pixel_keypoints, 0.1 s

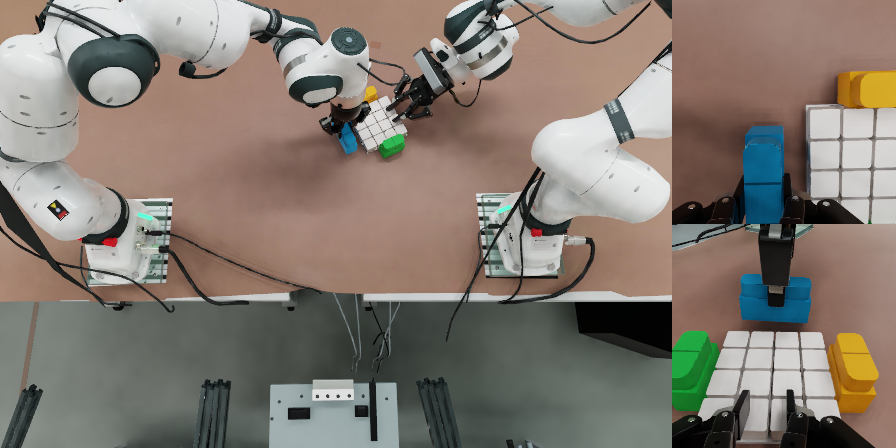R 160 -307 1234, -74 49 46, -44 -87 21, 35. L 23 -249 1196, 0 29 96, 91 -40 13, 32. Camera 1163, 0 -24 -97

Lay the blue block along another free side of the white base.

R593296502562347504554327502 L513327507514358506508363510
